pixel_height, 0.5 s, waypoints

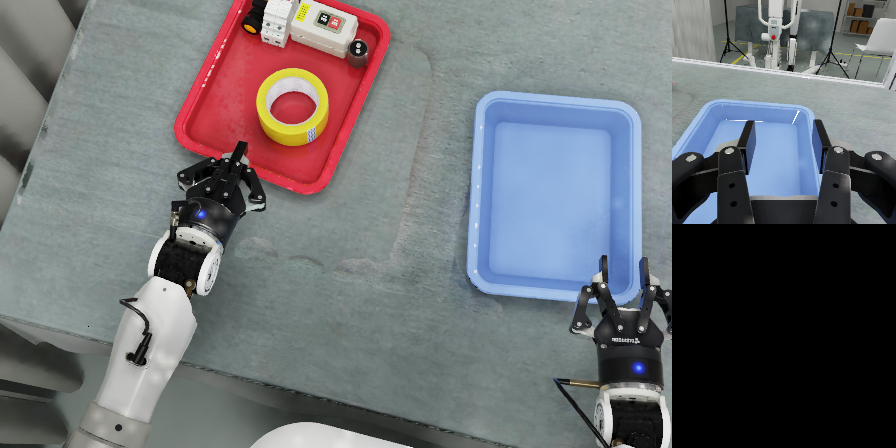R 370 1053 229, 8 15 99, 99 -8 -7, 48. L -134 1108 405, 29 34 89, -96 4 29, 4. Camera 1237, 0 97 26, 100 0 0

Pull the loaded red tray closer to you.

R591254183486469496499 L220132100461489512498
